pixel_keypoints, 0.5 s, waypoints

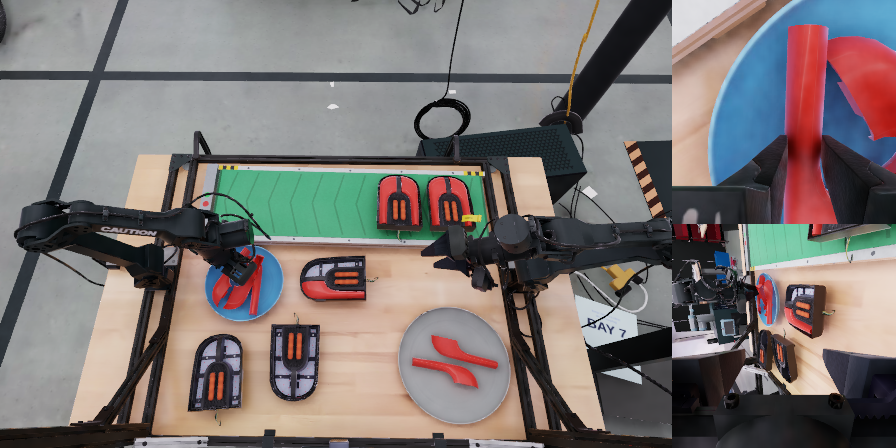R 208 75 877, -87 20 46, 50 37 78, 79. L -267 106 1035, 11 40 91, 82 48 -31, 18. Camera 1034, 0 -41 -91

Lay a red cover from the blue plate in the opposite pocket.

R653537500587539497603562503 L373528459396559465387550463
